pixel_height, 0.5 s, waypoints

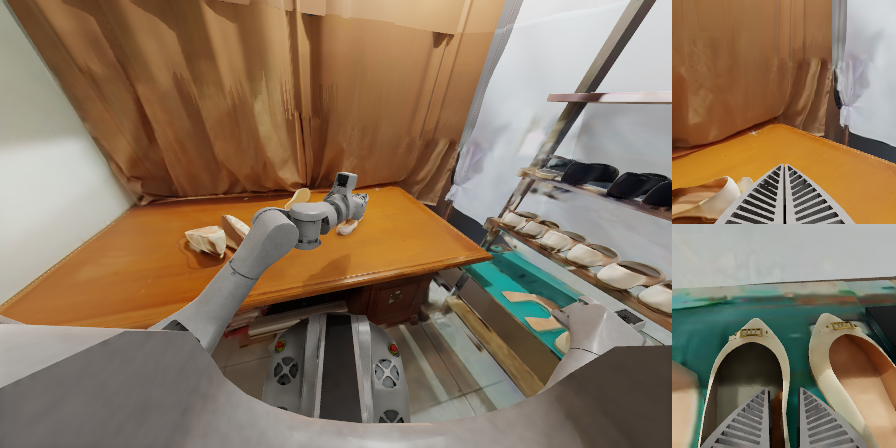R 832 608 273, 76 64 9, 14 -2 -99, 25. L 108 279 607, 48 20 85, 87 1 -50, 0. Base. Camera 635, 2 55 84, 100 -3 0

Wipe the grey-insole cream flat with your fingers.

R602336111502495497502 B500500500
